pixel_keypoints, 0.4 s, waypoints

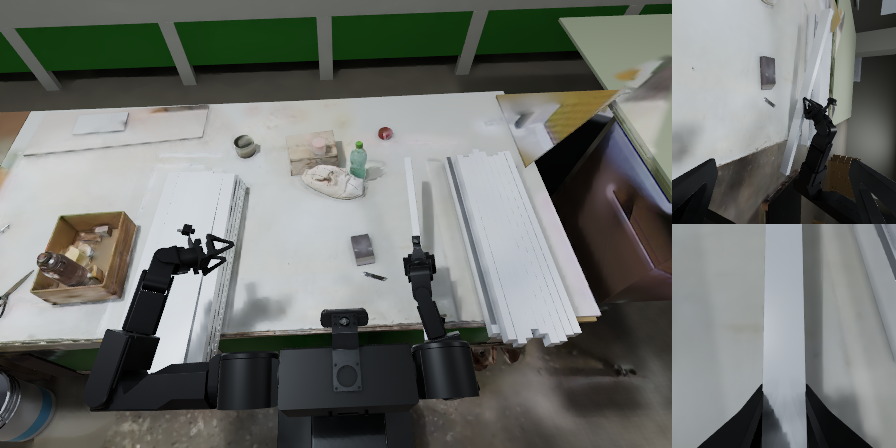R 292 115 1322, 19 -26 95, 97 -12 -23, 24. L -322 83 1101, 80 -11 59, 45 -54 -71, 89. Camera 1273, -2 -55 -84

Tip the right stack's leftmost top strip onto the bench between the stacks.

R566574488563551485569551489 L349552500396527497387556503
